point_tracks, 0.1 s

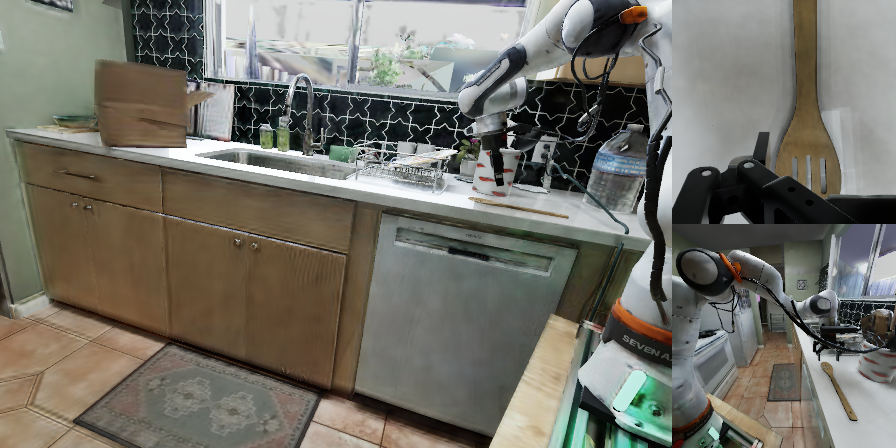R 528 -130 1089, 23 95 20, -37 28 -89, 87. Camera 266, 10 -94 -33
0: (494.6, 146.6, 1.065)
1: (498.5, 181.0, 1.137)
2: (500.7, 186.7, 1.042)

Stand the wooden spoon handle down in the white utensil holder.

0: (495.1, 146.9, 1.068)
1: (498.8, 181.1, 1.141)
2: (501.3, 186.9, 1.045)
